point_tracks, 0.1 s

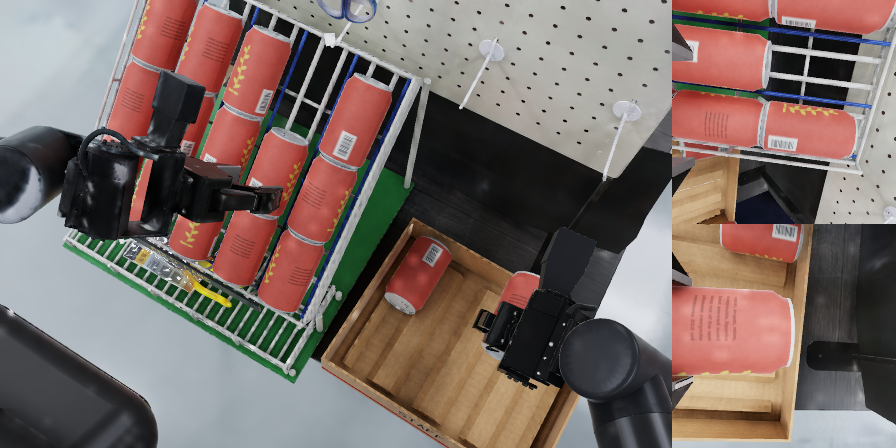R 232 147 950, 10 14 99, 89 42 -15, 64. L -100 -47 900, 63 -7 77, 74 36 -57, 71. Camera 1111, 0 -41 -91
0: (526.7, 337.0, 0.832)
1: (482.4, 321.6, 0.957)
2: (541.7, 350.1, 0.944)
10: (178.5, 189.2, 0.807)
11: (280.6, 198.8, 0.874)
12: (231.7, 174.7, 0.926)

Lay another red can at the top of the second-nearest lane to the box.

0: (508.2, 337.5, 0.808)
1: (464.4, 318.2, 0.926)
2: (494.6, 332.8, 0.929)
10: (162.7, 197.6, 0.807)
11: (272.6, 206.6, 0.855)
12: (231.1, 189.8, 0.919)
